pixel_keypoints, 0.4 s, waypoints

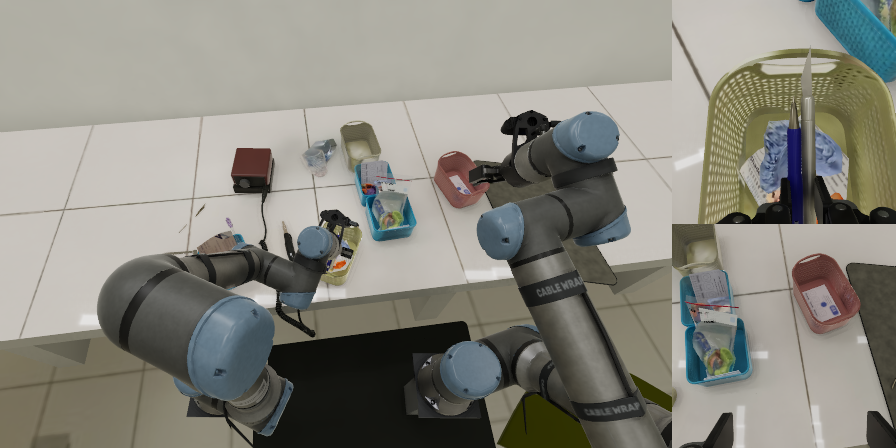R 364 -97 822, -1 10 100, 100 1 1, 88. L -3 77 1098, 15 12 98, 94 30 -18, 19. Camera 1040, 1 -54 -84

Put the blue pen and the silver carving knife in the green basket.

L492539513507546510491538513
